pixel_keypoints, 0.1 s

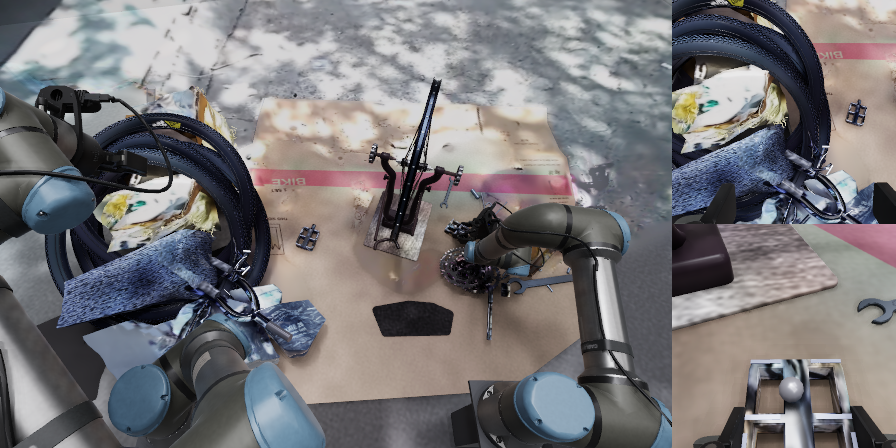R 505 26 1525, -56 -3 83, 65 -64 42, 69. L -415 -102 718, 2 8 100, 100 0 -2, 88. Camera 1313, 0 -55 -84

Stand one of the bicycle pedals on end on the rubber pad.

R647511499619515505625503494
